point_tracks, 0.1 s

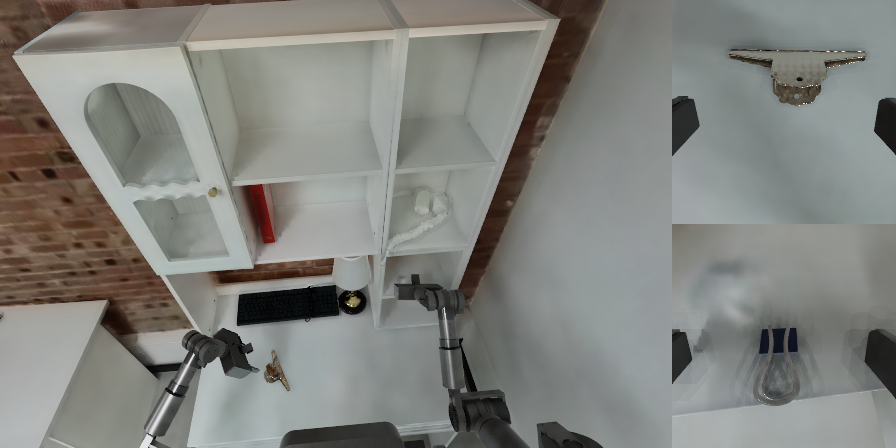R 282 235 1304, 4 5 100, 100 0 -4, 80. L -301 484 1250, 39 49 78, 47 62 -63, 80. Camera 1379, -3 -70 -71
0: (418.0, 291.9, 1.185)
1: (398.2, 287.0, 1.306)
2: (425.2, 287.2, 1.303)
10: (230.8, 352.8, 1.157)
11: (256.5, 371.9, 1.219)
12: (247.4, 347.8, 1.282)

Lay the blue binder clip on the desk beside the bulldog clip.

0: (417.9, 291.9, 1.185)
1: (399.0, 287.0, 1.306)
2: (424.3, 287.2, 1.303)
10: (231.2, 353.6, 1.159)
11: (256.7, 372.8, 1.221)
12: (247.7, 348.7, 1.283)
